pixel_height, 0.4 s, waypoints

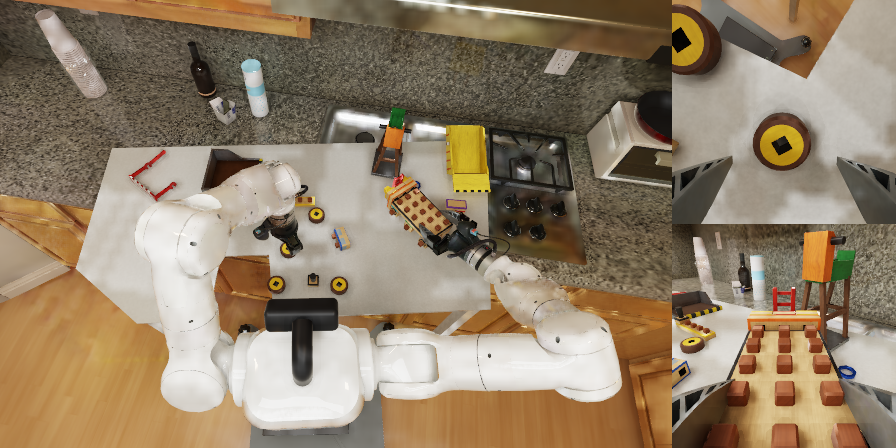R 294 942 531, -56 27 78, 81 0 59, 78. L -117 1012 497, 0 100 1, -54 0 84, 77. Camera 1085, 2 88 48, 100 -2 0

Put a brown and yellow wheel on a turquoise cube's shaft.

R432221143500500500459 L290248033499500500499
